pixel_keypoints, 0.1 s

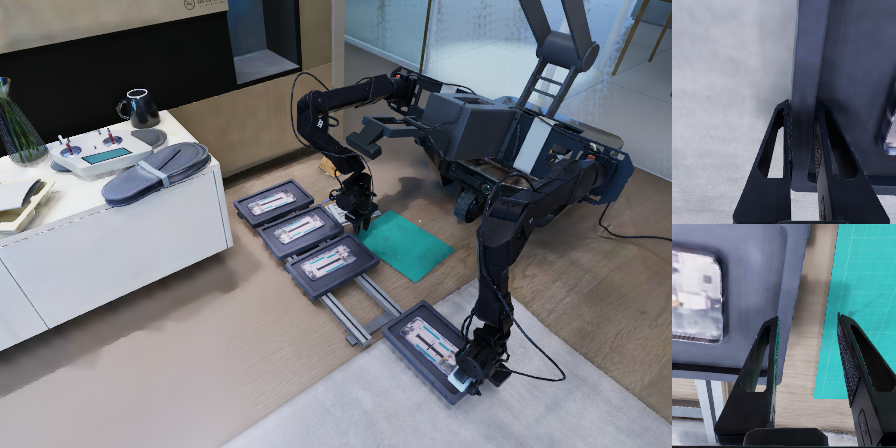R 77 13 1373, 1 75 67, 73 -46 51, 33. L 331 363 1009, 1 75 66, -60 -53 60, 10. Camera 1024, 0 -75 -66

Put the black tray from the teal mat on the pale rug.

R528470484519520484534508485 L649720466634756466640767471
